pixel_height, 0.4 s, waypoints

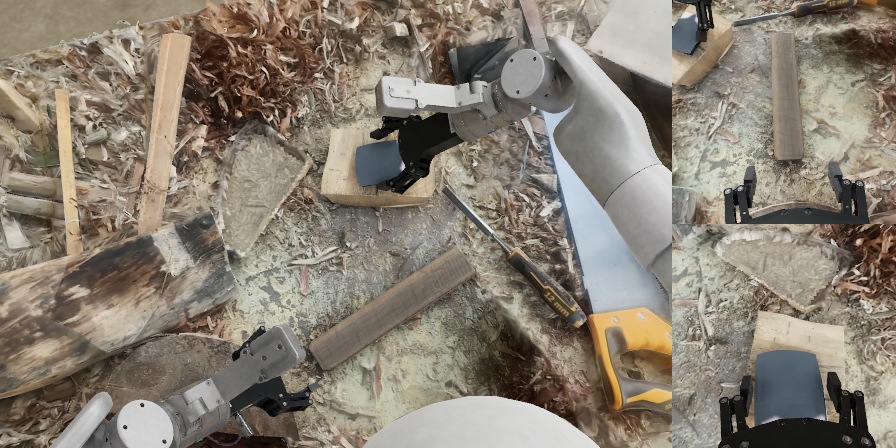R 68 1099 403, -69 72 -11, -11 4 99, 69. L -55 1035 114, 58 71 40, 56 0 -83, 69. Camera 1164, 0 96 27, 100 0 0

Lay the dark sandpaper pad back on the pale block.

R395150109500500500501 L290364129500500500501
